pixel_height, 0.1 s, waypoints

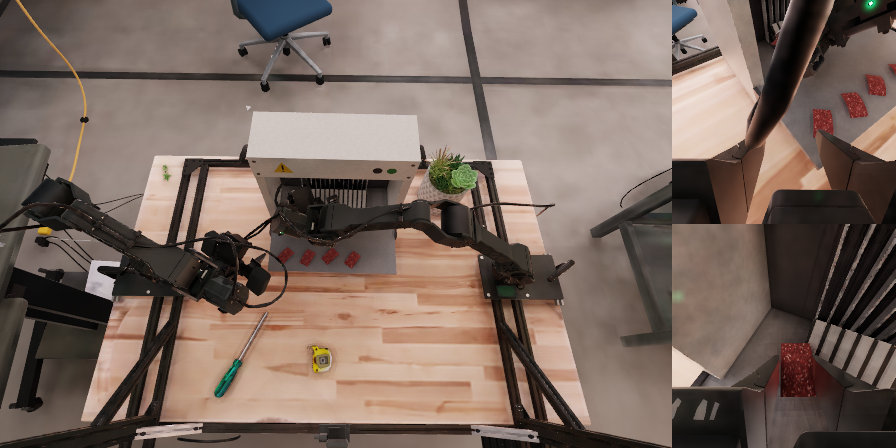R -89 824 430, -30 62 73, 93 0 38, 25. L -196 797 284, 46 64 62, 80 1 -60, 42. Camera 932, 1 91 41, 100 -1 0

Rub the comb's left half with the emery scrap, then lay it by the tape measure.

R301214128500489499475 L255252136500500500499
